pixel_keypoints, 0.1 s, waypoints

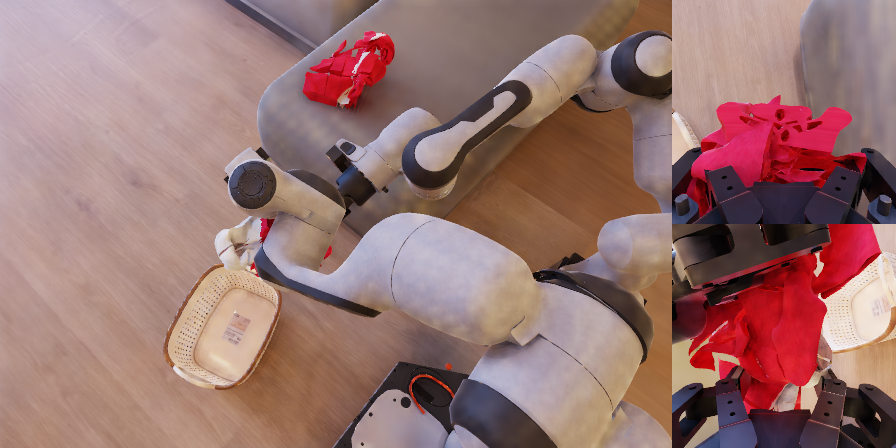R -55 13 863, -73 68 6, 25 19 95, 54. L -120 -51 923, -1 1 100, 75 -66 2, 10. Camera 1200, 0 -41 -91

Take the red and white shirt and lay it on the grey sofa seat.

R514450504468507525474512479 L438459501448461501442469501
